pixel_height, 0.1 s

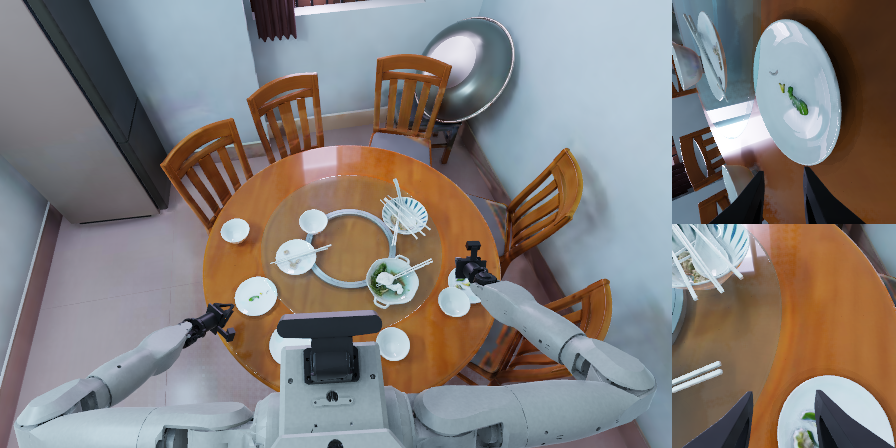R 468 1255 684, -3 62 78, 100 1 3, 39. L -385 1366 537, 51 56 65, -35 83 -44, 24. Camera 1459, 0 83 56, 100 0 0

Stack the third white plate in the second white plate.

R462260205500500500501 L231310082500501499501
